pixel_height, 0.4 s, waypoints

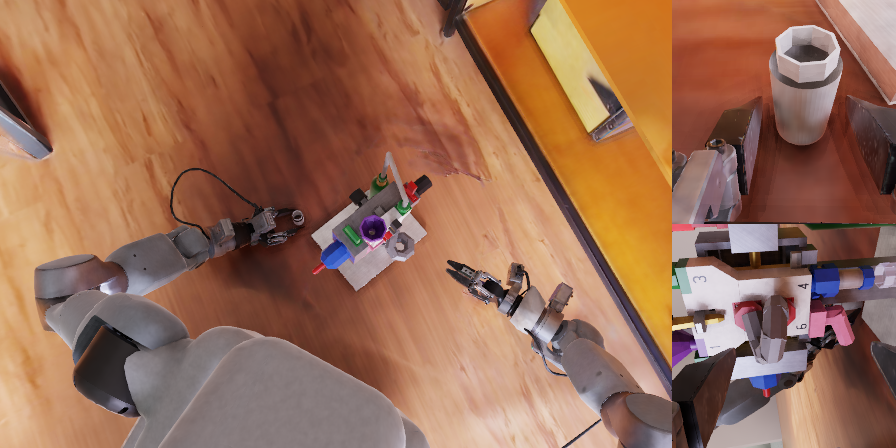R 245 1217 169, -82 17 55, 14 99 -10, 75. L -97 1409 317, 81 48 33, 38 -1 -92, 45. Camera 1427, 0 98 21, 100 0 0

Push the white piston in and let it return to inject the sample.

R450267210500500500501 L298219019500500500499
